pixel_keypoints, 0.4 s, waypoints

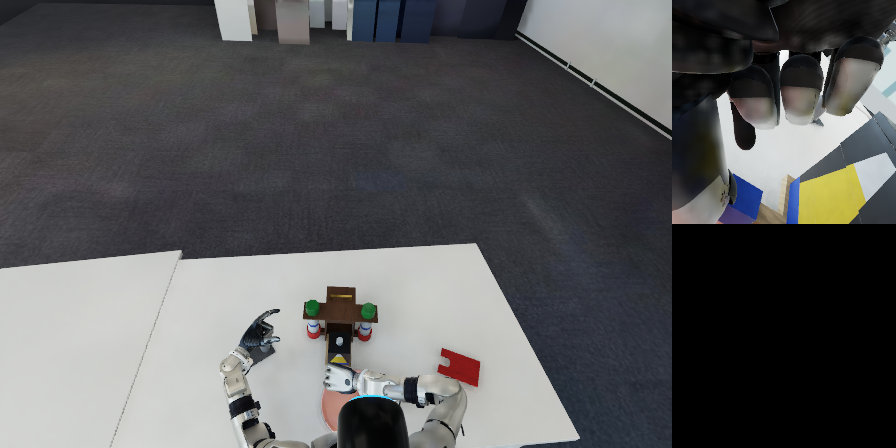R 2 452 1047, -1 23 97, 100 5 -1, 27, tips -12 -78 125, -13 -117 124, -1 -82 78, 13 -84 73, 29 -89 66. L -160 286 996, 89 -42 -17, -13 -59 79, 75, tips 12 41 135, 10 138 133, 20 80 82, 32 83 75, 44 86 63. Camera 1125, 3 -68 -73

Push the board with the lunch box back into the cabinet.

R501739528492726525511727525t500500500i500500500m500500500 L407676500443631503443676497t500500500i500500500r500500500
